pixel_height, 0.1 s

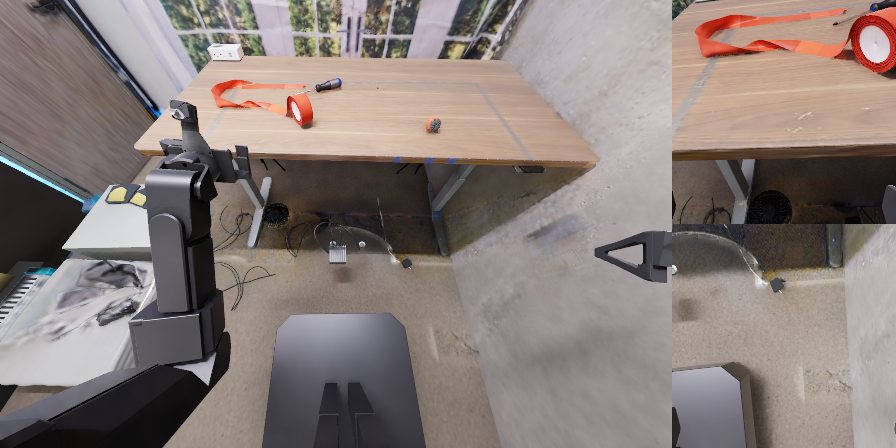R 492 289 110, 4 89 45, 100 0 -9, 99. L -255 279 358, -8 30 95, 99 14 4, 99. Base. Camera 400, 0 86 50, 100 0 0

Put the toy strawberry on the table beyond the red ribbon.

R638256111500500500499 L222149121 B510502502
